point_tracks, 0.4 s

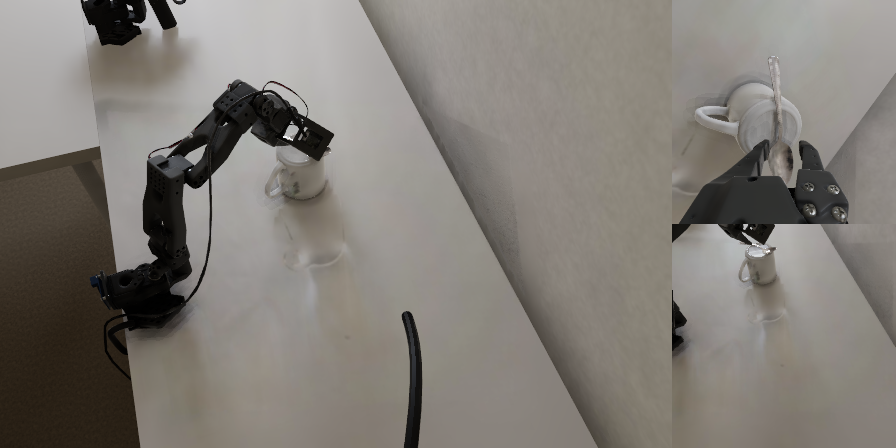R -70 -147 943, 29 21 93, 48 -88 5, 26. Camera 845, 1 -54 -84
0: (261.9, 102.8, 0.831)
1: (285.2, 145.4, 0.942)
2: (299.1, 120.3, 0.944)

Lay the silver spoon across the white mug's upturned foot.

0: (239.3, 110.1, 0.797)
1: (267.8, 152.5, 0.909)
2: (284.3, 120.8, 0.908)
